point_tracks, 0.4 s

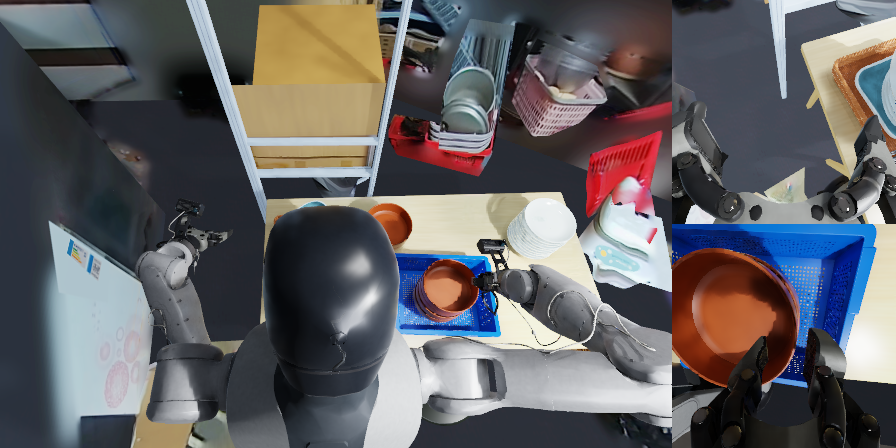R 432 171 1090, -14 9 99, 99 2 14, 36. L -378 4 1101, 19 -44 87, 97 24 -9, 121. Camera 1246, 2 -45 -89
0: (503.0, 283.7, 0.971)
1: (470.7, 280.9, 1.086)
2: (488.0, 280.8, 1.094)
10: (190.3, 244.9, 0.996)
11: (233.5, 230.8, 1.095)
12: (190.2, 219.9, 1.108)

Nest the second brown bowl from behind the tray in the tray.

0: (483.7, 255.3, 0.984)
1: (454.0, 255.2, 1.099)
2: (471.5, 255.2, 1.107)
